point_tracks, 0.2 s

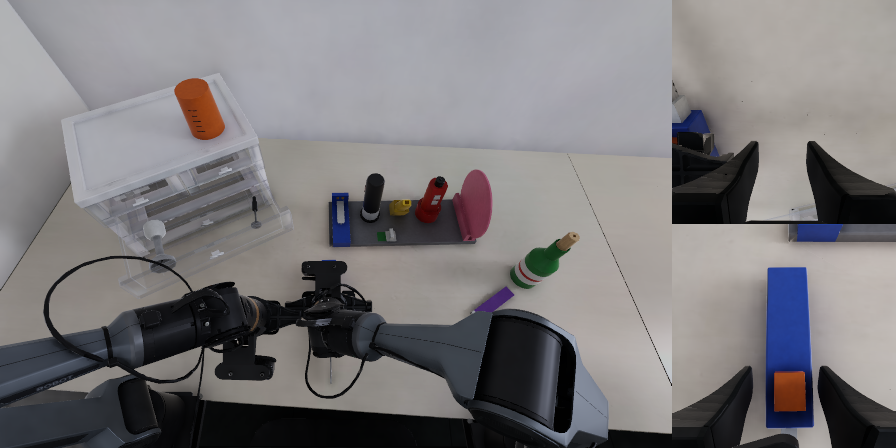R -15 159 691, -1 4 100, 100 0 1, 51. L -140 173 598, -1 29 96, -100 0 0, 37. Camera 709, 1 -53 -85
0: (328.2, 312.5, 0.571)
1: (312.1, 299.5, 0.690)
2: (345.5, 299.3, 0.691)
10: (241.7, 317.1, 0.483)
11: (243.8, 318.2, 0.598)
12: (275.1, 318.3, 0.598)

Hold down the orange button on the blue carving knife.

0: (328.3, 312.7, 0.549)
1: (312.1, 299.4, 0.669)
2: (347.1, 299.5, 0.669)
10: (241.8, 317.0, 0.483)
11: (244.2, 318.1, 0.598)
12: (274.7, 318.2, 0.598)
